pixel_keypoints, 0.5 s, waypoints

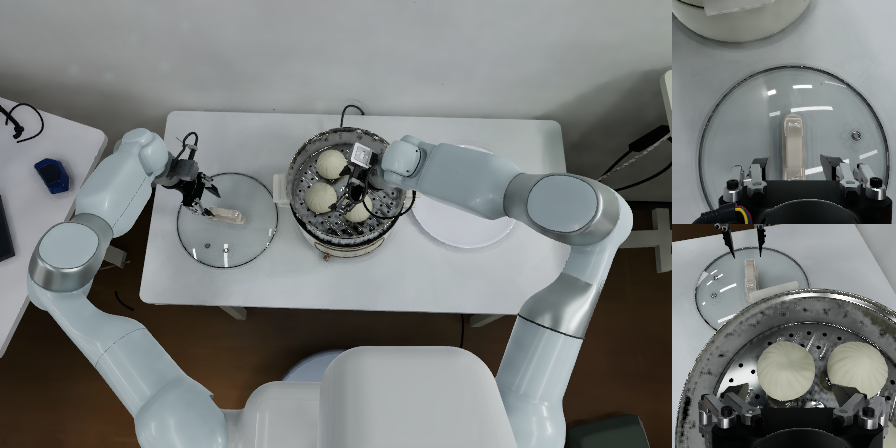R -2 -79 1214, -47 13 87, 29 -91 30, 90. L -318 -49 1324, 30 35 88, -19 93 -31, 55. Camera 1345, -1 -32 -95

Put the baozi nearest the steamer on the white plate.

R510445547480491542493430543 L354444498375494498384451500
